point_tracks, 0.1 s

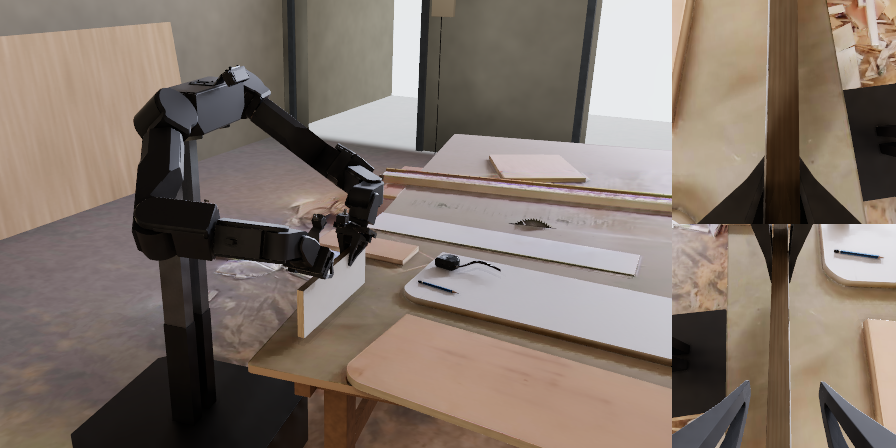R -37 113 1657, 35 43 83, 88 16 -45, 54. L 28 95 1792, -26 95 -14, -88 -18 43, 18. Camera 829, 0 -94 -34
0: (300.4, 251.2, 1.557)
1: (307.0, 268.5, 1.674)
2: (333.9, 274.3, 1.640)
10: (358.8, 216.4, 1.809)
11: (340.3, 259.4, 1.800)
12: (353.4, 262.3, 1.784)

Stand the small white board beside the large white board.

0: (299.3, 252.9, 1.561)
1: (304.8, 270.3, 1.677)
2: (332.3, 276.5, 1.644)
10: (358.4, 213.4, 1.806)
11: (342.7, 256.9, 1.789)
12: (349.7, 258.4, 1.780)
